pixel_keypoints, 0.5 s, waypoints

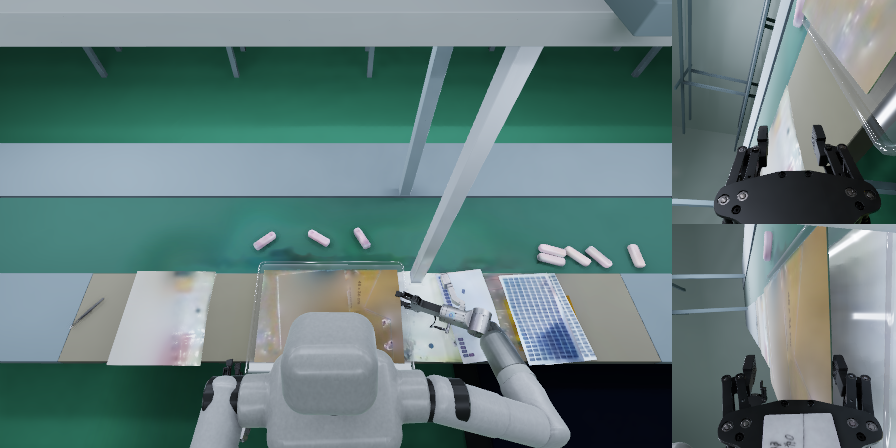R 223 256 1197, -88 -22 42, 24 56 79, 69. L -315 438 1077, -10 -79 61, 31 56 77, 39. Camera 1233, 0 -54 -84

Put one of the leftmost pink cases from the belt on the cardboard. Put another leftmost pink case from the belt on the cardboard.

R605634451565608461572623469 L411696550432648542415635558
